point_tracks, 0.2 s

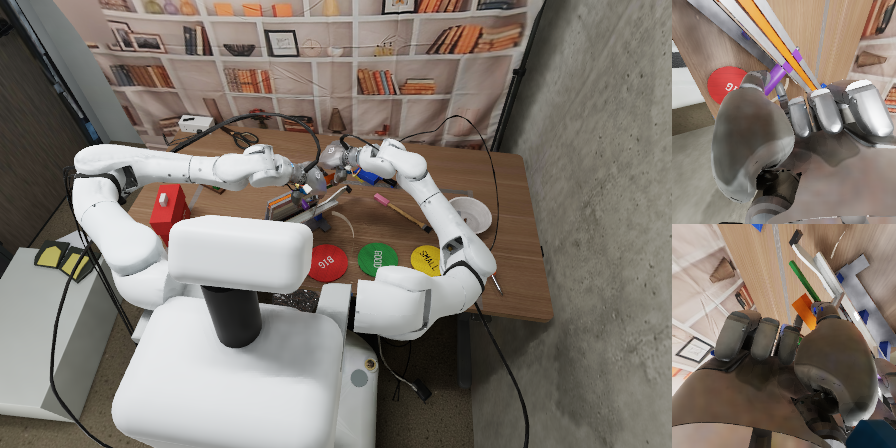R -20 -143 1235, 6 35 94, 62 72 -31, 18, tips -61 -152 229, -58 -179 229, -31 -148 132, -10 -150 128, 9 -157 121. L -97 -61 1154, -42 31 85, 73 -44 52, 12, tips -54 160 214, -57 185 217, -28 156 122, -8 158 118, 12 163 109. Camera 1106, 0 -61 -79
0: (326.3, 159.6, 1.123)
1: (325.8, 174.6, 1.241)
2: (333.2, 182.8, 1.229)
3: (-0.061, -0.152, 0.229)
4: (-0.058, -0.179, 0.229)
5: (-0.031, -0.148, 0.132)
6: (-0.010, -0.150, 0.128)
7: (0.009, -0.157, 0.121)
10: (318.8, 187.4, 1.051)
11: (307.2, 201.0, 1.162)
12: (298.8, 205.4, 1.145)
13: (-0.054, 0.160, 0.214)
14: (-0.057, 0.185, 0.217)
15: (-0.028, 0.156, 0.122)
16: (-0.008, 0.158, 0.118)
17: (0.012, 0.163, 0.109)

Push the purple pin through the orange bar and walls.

0: (326.2, 159.7, 1.123)
1: (323.3, 172.0, 1.245)
2: (335.7, 185.7, 1.225)
10: (318.8, 187.5, 1.052)
11: (311.1, 198.9, 1.170)
12: (294.7, 207.6, 1.137)
13: (-0.055, 0.158, 0.215)
14: (-0.057, 0.187, 0.217)
